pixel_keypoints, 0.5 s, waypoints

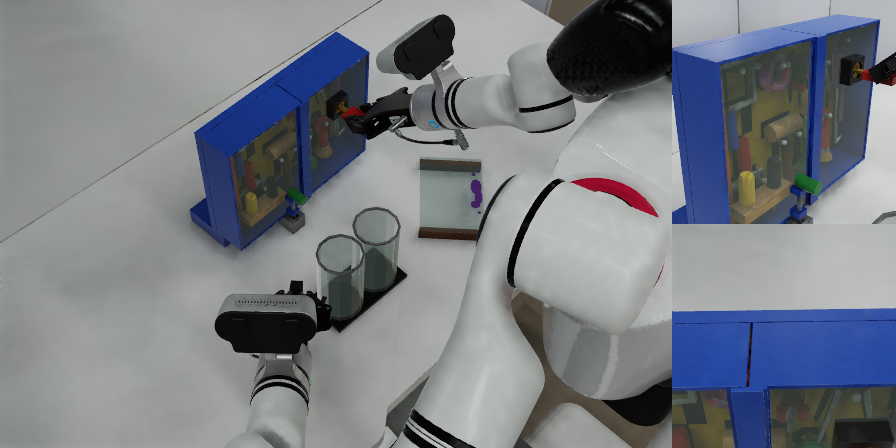R 34 -145 1189, -56 -3 83, 68 -58 44, 23. L -48 80 1067, 3 -47 88, 100 3 -2, 0. Camera 1050, 0 -60 -80

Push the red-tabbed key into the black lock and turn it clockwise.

R579326501518342505528331497 L453686500469599500453598500
